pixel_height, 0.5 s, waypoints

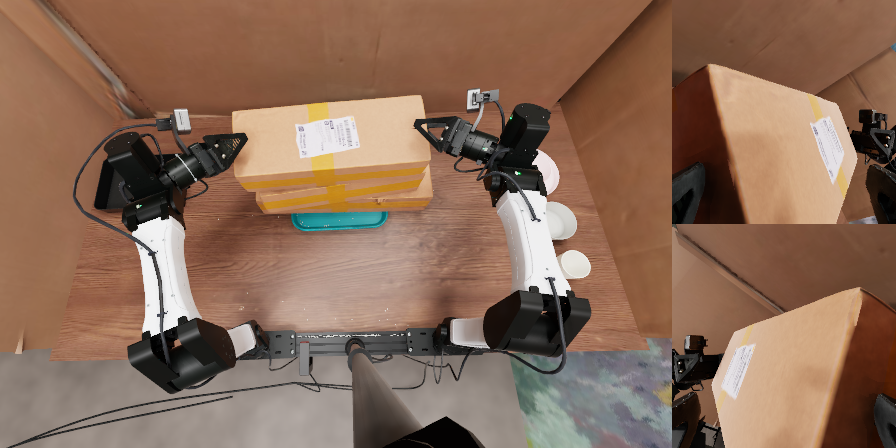R 183 533 406, -85 13 51, 41 77 49, 94. L -209 529 367, 74 14 66, 50 -77 -39, 94. Camera 900, 0 94 33, 100 1 0

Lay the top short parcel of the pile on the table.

R423142408502488503499 L245155405501513496500
